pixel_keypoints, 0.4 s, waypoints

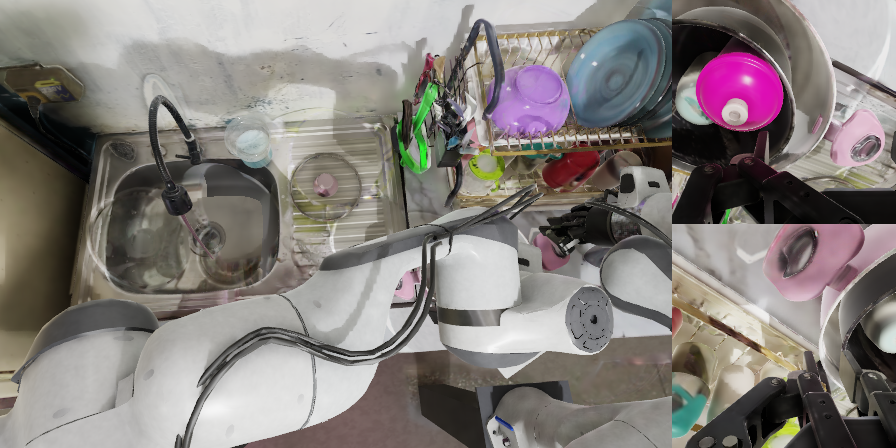R 424 5 806, -25 3 97, -73 64 -21, 23. L 219 127 764, -14 8 99, -85 50 -16, 88. Camera 1101, 0 -31 -95

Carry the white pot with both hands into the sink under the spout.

R738507557700497550685519549 L632607546589639534627586538
